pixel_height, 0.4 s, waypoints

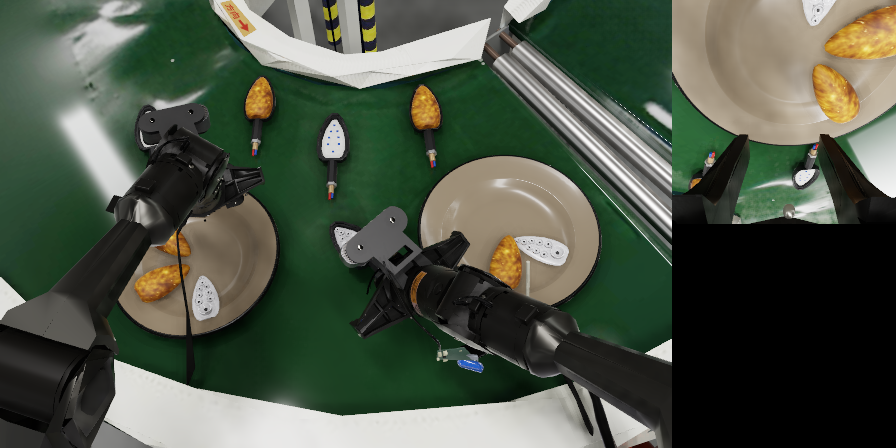R -12 789 339, -36 79 50, -77 5 -63, 14. L -258 774 446, -25 91 33, -93 -14 -33, 55. Camera 856, -9 88 46, 100 10 0

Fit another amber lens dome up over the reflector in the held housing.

R374251077501476511486 L141199084542433500499
